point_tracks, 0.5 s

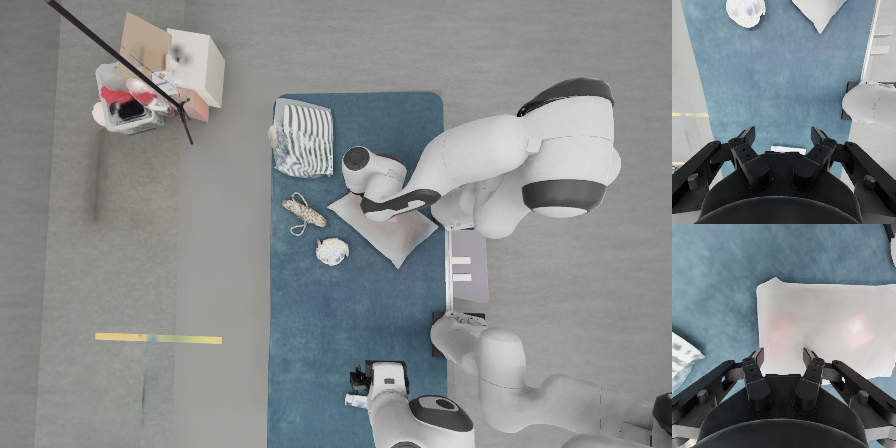R 94 -114 1016, 12 18 98, 72 66 -21, 60. L 110 406 739, -1 9 100, 100 2 1, 85. Camera 1078, 0 -7 -100
0: (359.4, 184.1, 0.899)
1: (352.9, 187.6, 1.025)
2: (368.4, 200.8, 1.008)
10: (383.5, 393.5, 0.619)
11: (394.4, 370.4, 0.739)
12: (356.6, 369.8, 0.738)

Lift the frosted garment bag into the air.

0: (358.5, 186.1, 0.921)
1: (355.6, 192.3, 1.043)
2: (364.5, 199.5, 1.033)
